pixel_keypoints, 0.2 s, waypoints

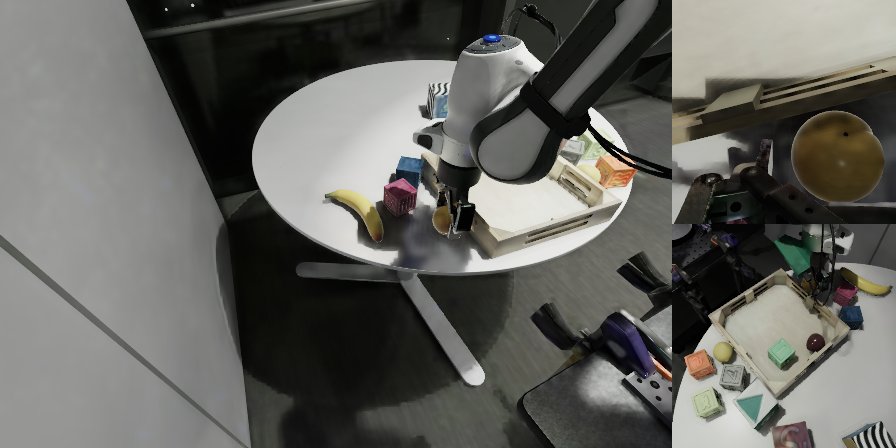R 227 -5 703, 7 69 72, 4 72 -69, 87. Camera 547, -7 -69 -72

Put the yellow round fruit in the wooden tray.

R622426500606480481615515520
